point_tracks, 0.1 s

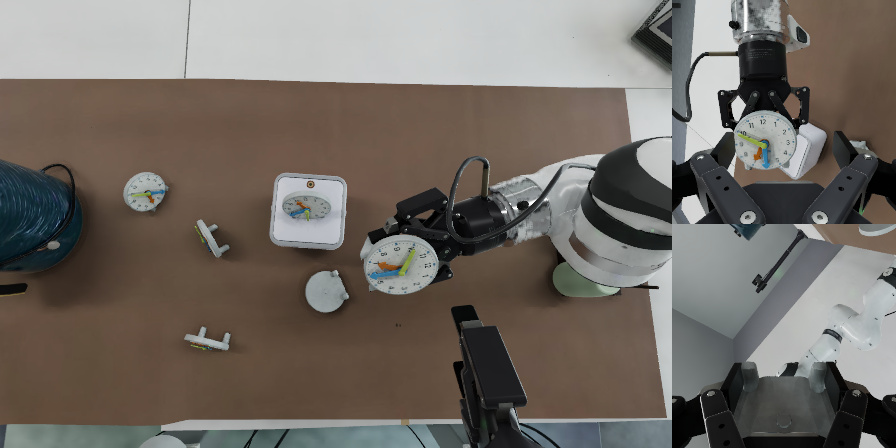R 57 46 430, -95 32 -5, 25 81 54, 69. L 132 118 338, 4 -54 84, 21 83 53, 88. Camera 765, 1 -14 -99
0: (461.2, 229.8, 0.435)
1: (372.2, 232.3, 0.406)
2: (383.8, 282.0, 0.454)
10: (508.5, 471.7, 0.237)
11: (461.4, 366.3, 0.366)
12: (461.3, 300.5, 0.310)

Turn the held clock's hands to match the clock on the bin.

0: (465.7, 225.6, 0.429)
1: (377.6, 231.5, 0.402)
2: (384.5, 271.2, 0.439)
10: (505.2, 475.6, 0.236)
11: (458.5, 367.2, 0.365)
12: (458.3, 302.3, 0.307)
